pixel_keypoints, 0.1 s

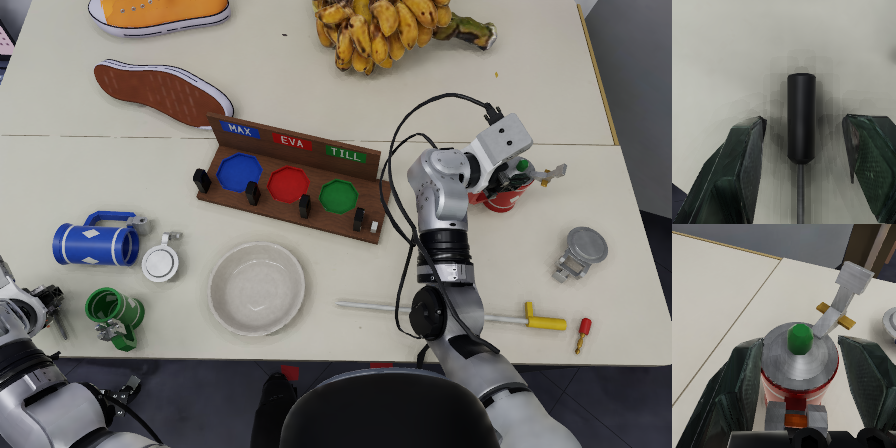R 276 -89 652, 86 -14 50, 36 85 -38, 45. L -453 122 662, -29 -3 96, 80 -56 23, 42. Camera 678, 0 -39 -92

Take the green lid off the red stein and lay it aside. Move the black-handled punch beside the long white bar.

R629422507674391505694437507 L181644515230602512195634513
